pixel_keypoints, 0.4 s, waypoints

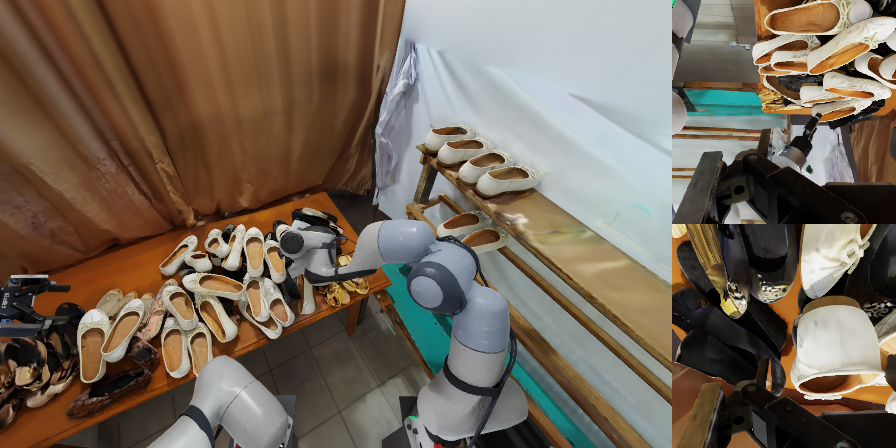R -161 101 1131, -10 14 99, -89 43 -15, 87. L -639 191 655, 59 23 77, -51 -64 58, 88. Camera 1092, 3 -68 -73

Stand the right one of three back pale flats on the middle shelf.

R457536541470528538446547536 L158619500
